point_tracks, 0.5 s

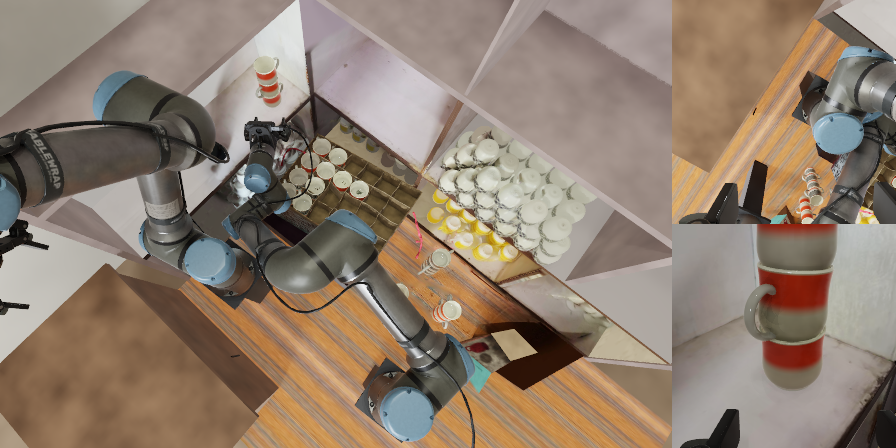R -224 -357 1276, 2 -77 64, 100 2 -1, 88. L -471 82 586, 17 29 94, 11 -95 28, 87. Camera 1603, 0 -28 -96
0: (265.2, 141.4, 1.199)
1: (254.6, 118.9, 1.276)
2: (286.1, 119.5, 1.275)
10: (-53.5, 261.1, 0.473)
11: (45.8, 243.3, 0.601)
12: (23.2, 311.5, 0.571)

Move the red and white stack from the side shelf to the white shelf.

0: (266.0, 129.7, 1.239)
1: (255.6, 108.5, 1.315)
2: (286.2, 109.1, 1.314)
10: (-53.5, 261.1, 0.473)
11: (45.9, 243.2, 0.601)
12: (23.3, 311.4, 0.571)
